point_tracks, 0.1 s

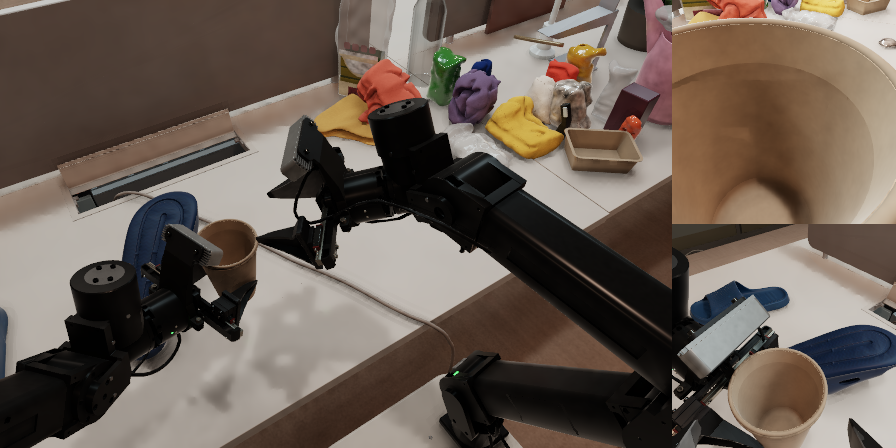R -75 -10 586, -94 18 30, 8 -73 68, 72. L -140 68 674, 58 -36 74, 80 44 -41, 63. Camera 702, 0 -68 -73
0: (369.6, 195.7, 0.549)
1: (265.4, 245.4, 0.554)
2: (278.4, 189.4, 0.617)
10: (158.7, 318.3, 0.586)
11: (255.2, 289.6, 0.657)
12: (211.5, 260.1, 0.692)

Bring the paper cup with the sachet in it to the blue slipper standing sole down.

0: (369.1, 196.8, 0.551)
1: (265.6, 246.4, 0.557)
2: (278.7, 191.6, 0.619)
10: (158.7, 318.4, 0.586)
11: (252.1, 287.4, 0.660)
12: (214.3, 262.0, 0.689)
